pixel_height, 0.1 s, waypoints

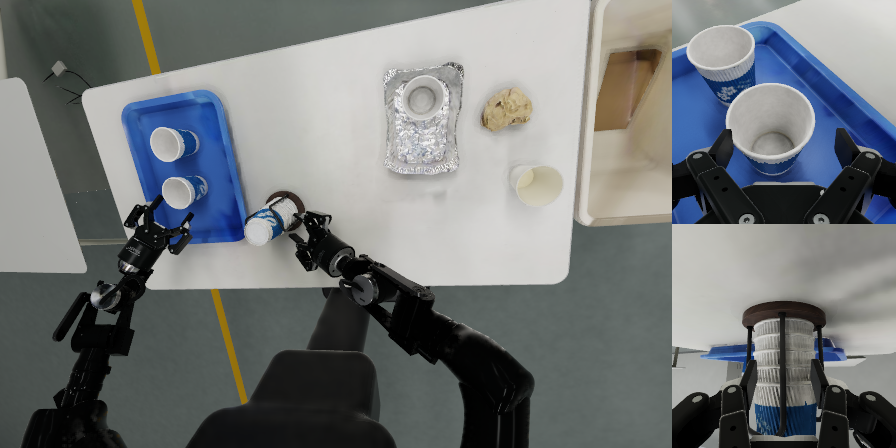R -247 683 -242, -78 58 23, -28 0 -96, 52. L -543 656 -198, 37 59 72, 89 0 -45, 85. Camera 753, -20 93 -31, 98 22 0

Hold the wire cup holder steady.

R295226070500500500487 L195216146499527501501
